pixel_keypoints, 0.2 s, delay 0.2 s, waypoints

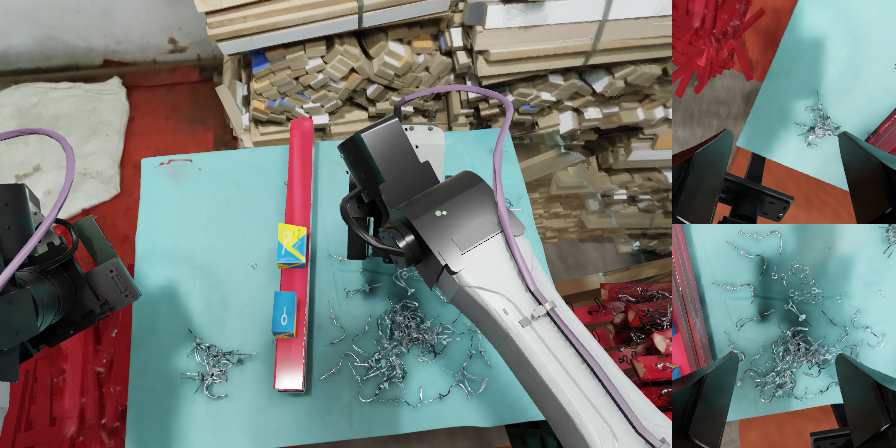R 84 23 616, 8 -9 99, 100 4 -8, 80. L -289 97 556, -24 -2 97, 85 -48 20, 87. Camera 764, -1 -38 -92

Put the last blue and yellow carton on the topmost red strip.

R693584420609549429697543442 L221661501300589502208661499
